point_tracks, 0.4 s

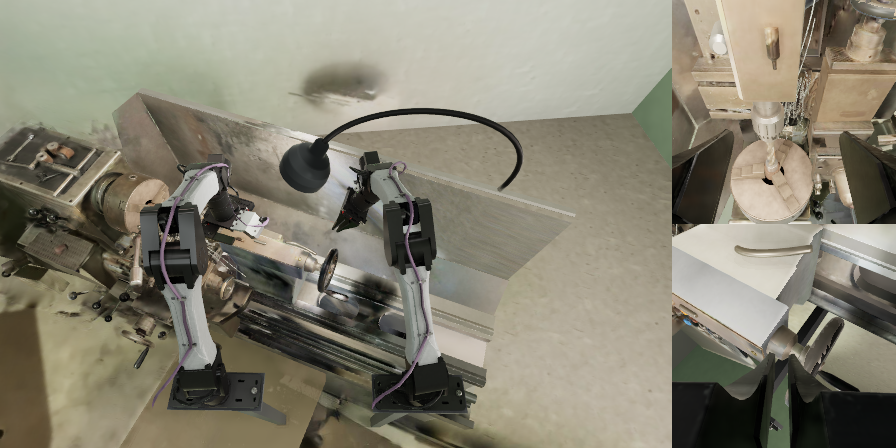R 5 6 1099, -55 43 72, 79 53 29, 11. L -328 9 1059, 0 53 85, -33 80 -50, 86. Camera 925, 0 -51 -86
0: (362.0, 207.5, 1.012)
1: (333.4, 223.3, 1.094)
2: (341.7, 228.9, 1.103)
10: (208.7, 202.6, 0.957)
11: (211.4, 242.5, 1.032)
12: (229.7, 212.4, 1.085)

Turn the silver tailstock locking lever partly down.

0: (360.6, 207.5, 0.998)
1: (331.8, 224.6, 1.078)
2: (340.1, 230.1, 1.087)
10: (204.9, 201.0, 0.920)
11: (209.0, 242.4, 0.996)
12: (227.2, 210.7, 1.049)
